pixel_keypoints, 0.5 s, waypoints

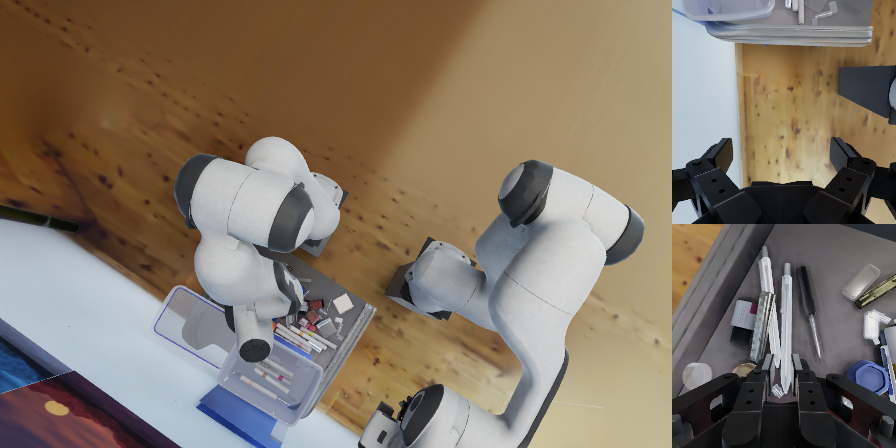R -246 213 1206, -20 -22 95, 97 8 22, 16. L 128 445 882, -2 20 98, 52 -83 18, 85. Camera 1259, 0 -16 -99

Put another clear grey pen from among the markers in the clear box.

R420628505417604507426604505
